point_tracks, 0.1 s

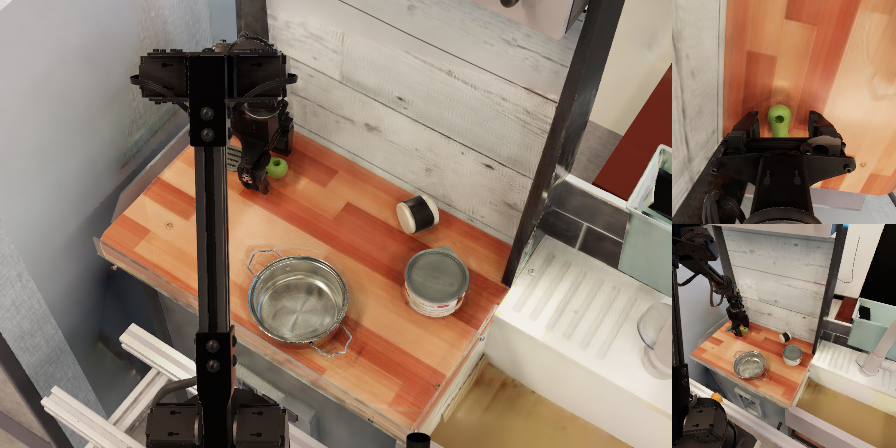R -75 -65 1115, -1 57 82, -39 75 -53, 51. Camera 903, 0 -56 -83
0: (261.1, 89.0, 1.017)
1: (280.8, 140.7, 1.134)
2: (253.0, 188.1, 1.096)

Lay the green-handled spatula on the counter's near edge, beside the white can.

0: (261.1, 89.7, 1.018)
1: (272.9, 154.1, 1.125)
2: (261.7, 173.4, 1.110)
